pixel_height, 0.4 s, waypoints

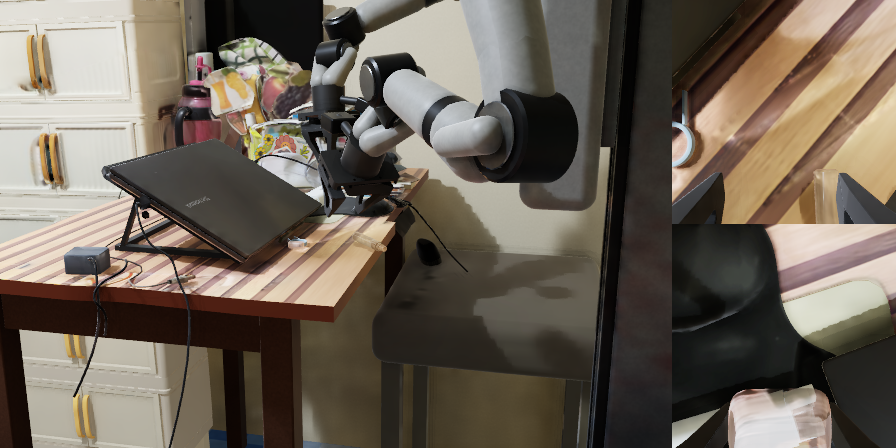R -8 220 1319, 5 99 -16, -58 -10 -81, 37. L 10 250 1110, -25 81 53, 91 1 42, 47. Camera 307, 0 24 97, 100 1 0

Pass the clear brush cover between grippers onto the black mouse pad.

R338177060517472509487 L369216045488493494501
